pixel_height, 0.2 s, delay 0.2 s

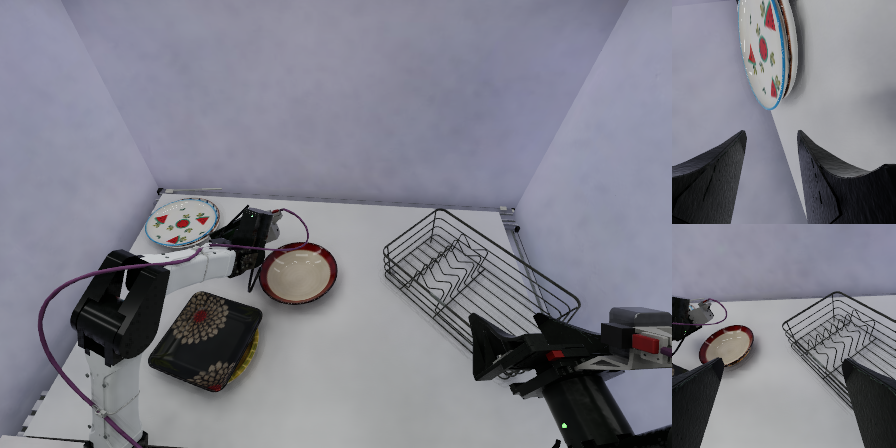R 225 402 209, -11 -2 99, 97 19 12, 92. L -300 703 587, -50 45 74, 32 89 -33, 40. Camera 800, 1 74 68, 100 -1 0

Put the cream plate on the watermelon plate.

R512320398 L256273120483548495493
